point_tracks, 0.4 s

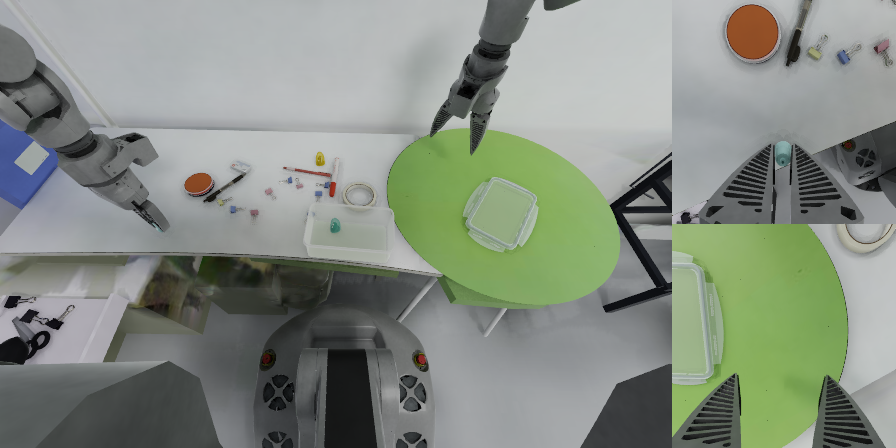R 318 -226 738, 6 47 88, -80 -50 32, 106. L -425 0 651, 0 54 84, 90 36 -24, 21. Base. Head 0 57. Camera 607, 0 -54 -84
0: (469.1, 103.1, 0.632)
1: (475.2, 150.7, 0.717)
2: (431.6, 131.9, 0.758)
10: (126.8, 191.8, 0.551)
11: (165.7, 227.1, 0.647)
12: (152.8, 220.8, 0.656)
base: (0.000, 0.000, 0.000)
head: (0.000, 1.003)

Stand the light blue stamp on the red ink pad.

0: (469.1, 103.2, 0.632)
1: (475.4, 150.9, 0.717)
2: (431.3, 131.9, 0.758)
10: (140.8, 162.4, 0.577)
11: (174.9, 200.2, 0.673)
12: (165.6, 194.7, 0.683)
base: (0.000, 0.000, 0.001)
